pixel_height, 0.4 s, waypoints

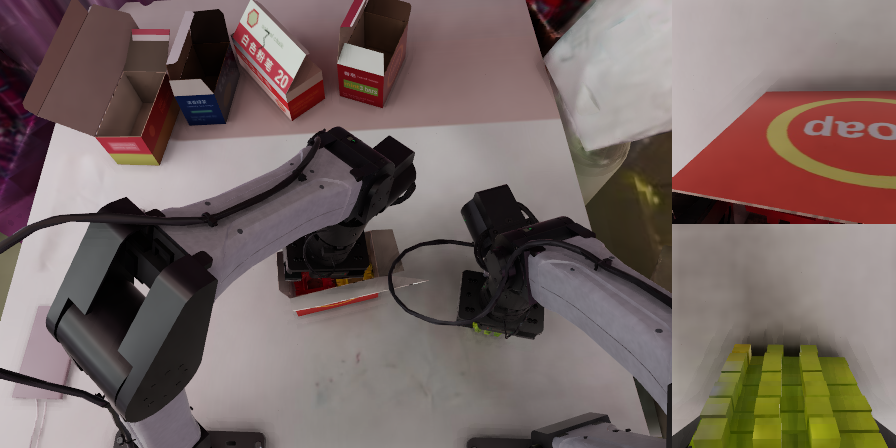R 169 709 182, 0 100 -1, 98 0 -21, 50. L -71 657 239, -29 96 -4, 95 29 12, 54. Camera 722, -5 90 43, 100 6 0

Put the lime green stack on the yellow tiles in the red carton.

R500298077494494495496 L317253128498505487504
